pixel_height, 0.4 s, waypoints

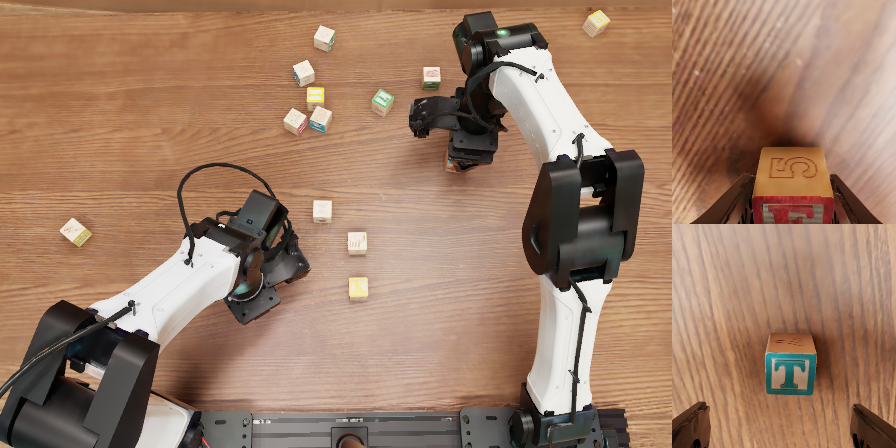R 210 823 421, 0 100 -2, 11 2 99, 65. L -125 872 184, 0 100 -2, 56 -1 -83, 29. Camera 895, 1 94 33, 100 -1 0

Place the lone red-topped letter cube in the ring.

R462148073500500500501 L255282072501501500489
